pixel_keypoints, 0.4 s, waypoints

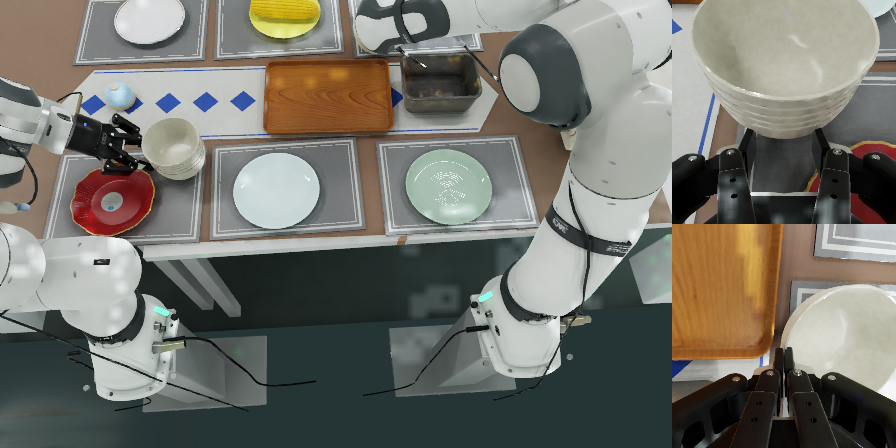R 107 -431 1136, -2 18 98, -13 -98 17, 4. L -402 -145 1040, 75 24 62, 5 91 -42, 47. Camera 931, 0 -41 -91

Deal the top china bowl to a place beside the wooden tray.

R549181509544231509542221508 L259372500315419501318384499
